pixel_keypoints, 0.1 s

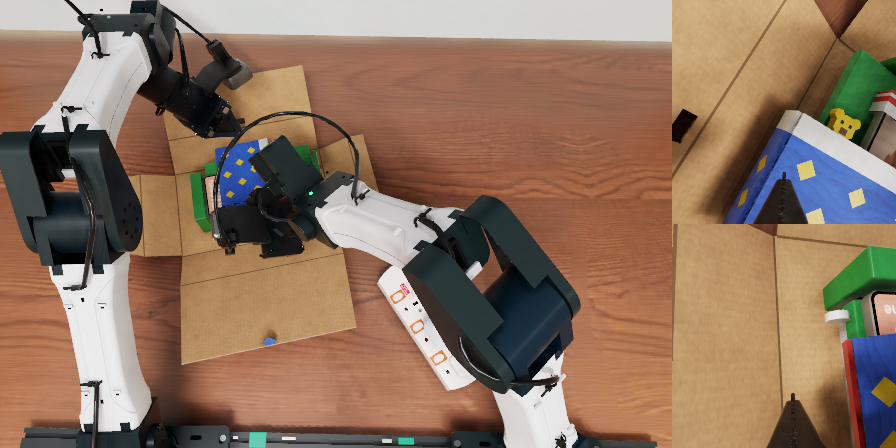R -134 18 753, -60 23 77, -23 -97 10, 0. L -169 -156 787, 55 27 79, 60 53 -60, 0. Camera 750, -1 -39 -92

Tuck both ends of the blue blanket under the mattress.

R455490502418525502416507502 L335309518402358505399348504
